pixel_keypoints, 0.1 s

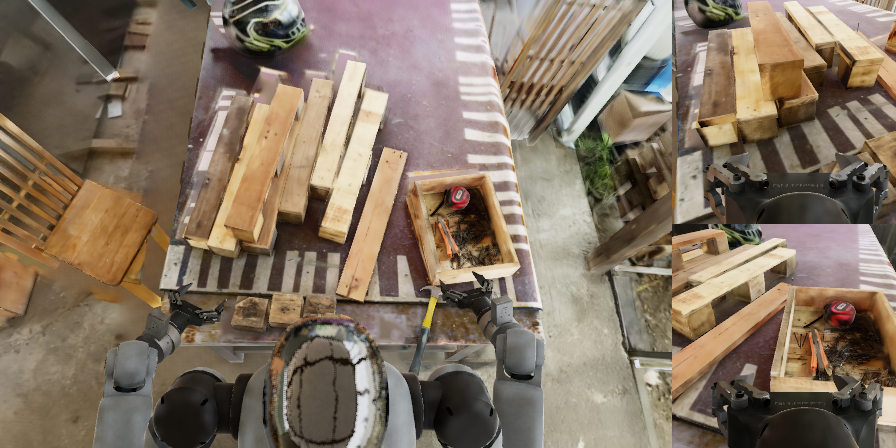R 327 142 1192, -22 -46 86, 97 -21 13, 94. L -336 178 1164, 29 -40 87, 91 39 -12, 102. Camera 1282, 1 -43 -90

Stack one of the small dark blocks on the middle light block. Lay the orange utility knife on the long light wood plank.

R641591515604560517636549514 L361633502410624498376582505
